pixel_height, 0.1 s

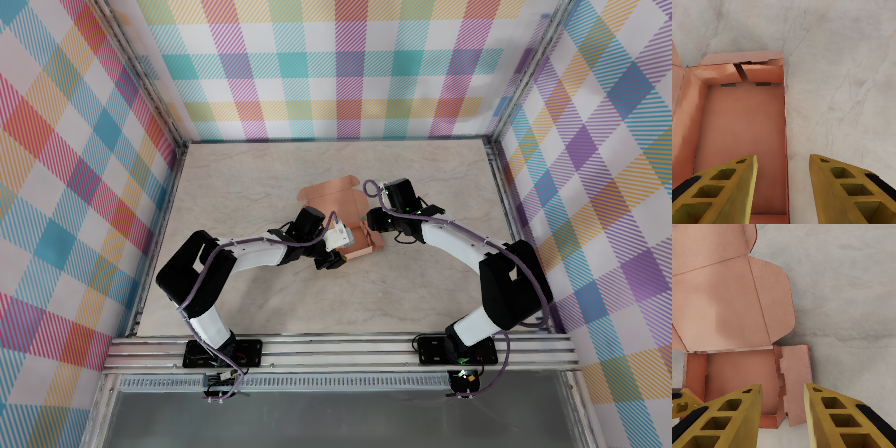R 108 852 513, -35 79 51, 93 24 27, 28. L 2 905 431, 66 73 20, 30 0 -96, 37. Camera 963, -1 86 50, 100 1 0

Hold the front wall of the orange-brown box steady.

R377222101497498501501 L340255041499499503499
